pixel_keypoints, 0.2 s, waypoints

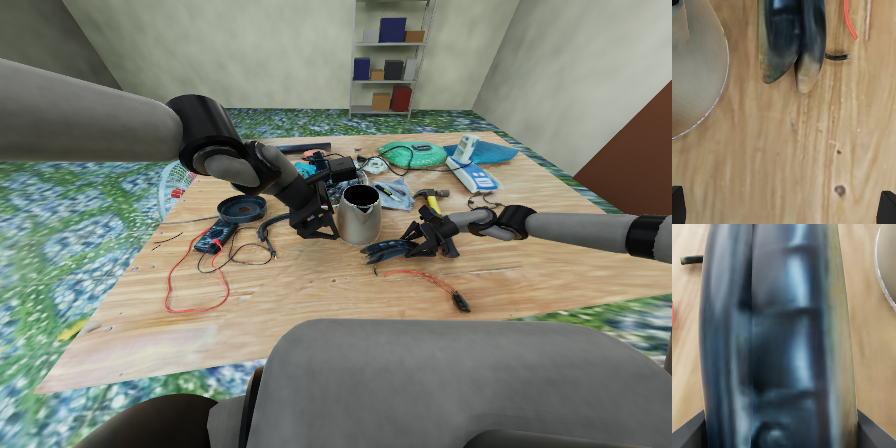R 193 67 527, -83 50 26, -22 -71 67, 45. L -10 -2 398, 57 50 66, 17 71 -68, 68. Base. Camera 449, -1 -70 -71

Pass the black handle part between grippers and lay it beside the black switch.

R611506499571543525568535469 L455447499500525492493478504 B500500500
